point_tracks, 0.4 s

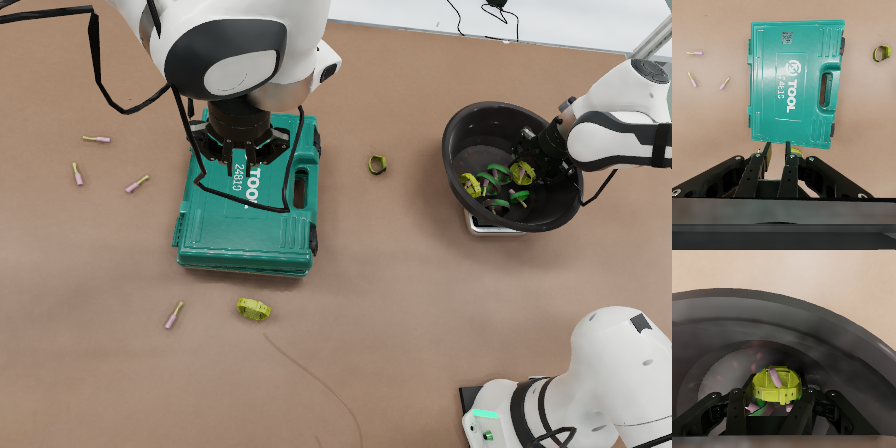R 437 -119 1047, -20 43 88, 65 73 -20, 61. L -143 -83 660, -20 43 88, 98 5 19, 23. Camera 851, 20 -42 -89
0: (555.0, 143.5, 0.941)
1: (509.9, 161.4, 1.055)
2: (535.3, 185.7, 1.039)
10: (239.9, 115.7, 0.554)
11: (254.1, 168.7, 0.665)
12: (224.5, 166.4, 0.656)

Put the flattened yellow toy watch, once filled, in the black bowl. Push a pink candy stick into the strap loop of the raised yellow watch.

0: (551.5, 145.4, 0.949)
1: (512.5, 167.9, 1.060)
2: (526.9, 181.7, 1.050)
10: (240.0, 115.0, 0.554)
11: (254.3, 168.0, 0.664)
12: (224.3, 165.7, 0.656)
